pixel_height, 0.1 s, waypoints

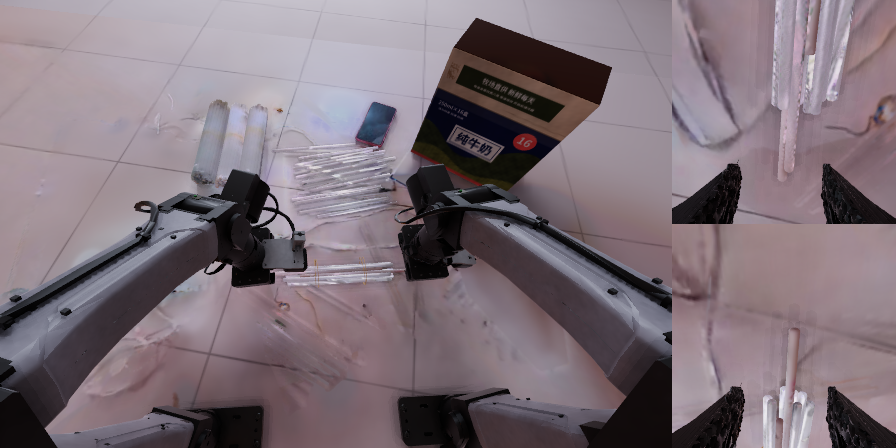R 171 537 161, 0 100 2, 9 2 -100, 49. L -128 541 150, 11 99 3, 10 2 -99, 48. Camera 590, 2 91 42, 100 -3 0

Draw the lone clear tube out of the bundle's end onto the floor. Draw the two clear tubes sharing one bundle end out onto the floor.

R411267048496503500499 L267271048497502500499
